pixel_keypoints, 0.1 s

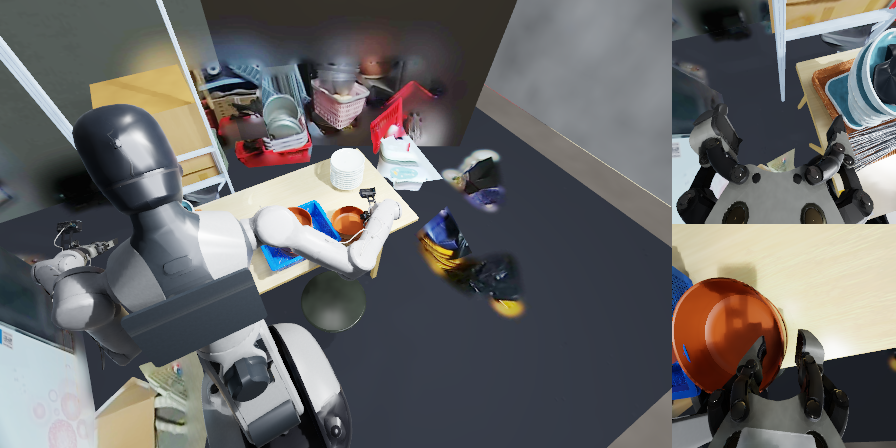R 141 -33 1476, -25 6 97, 96 -11 26, 40. L -910 74 1211, -18 -29 94, 97 -19 13, 121. Camera 1254, 0 -60 -80

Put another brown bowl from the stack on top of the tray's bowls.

R539487504528491507532491500
